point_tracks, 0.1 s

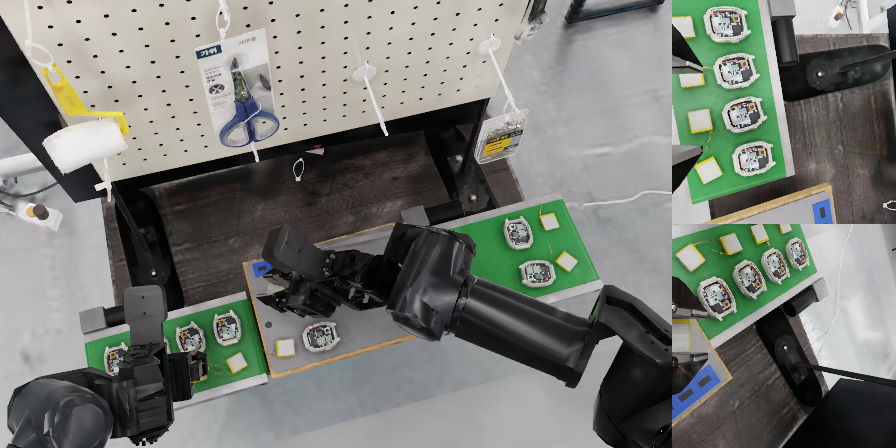R -94 98 1084, -69 13 72, 26 -88 40, 26. L -231 199 1037, -5 0 100, 99 -10 5, 56. Camera 1198, 0 -42 -91
0: (327.7, 284.3, 0.998)
1: (268.6, 303.8, 1.075)
2: (277.6, 275.6, 1.093)
10: (157.1, 382.5, 0.917)
11: (200.5, 361.0, 1.039)
12: (147.2, 366.6, 1.035)

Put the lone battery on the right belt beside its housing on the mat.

0: (324.5, 285.5, 1.005)
1: (268.6, 298.3, 1.087)
2: (272.7, 284.8, 1.096)
10: (157.1, 382.5, 0.917)
11: (200.6, 360.9, 1.039)
12: (147.1, 366.5, 1.035)
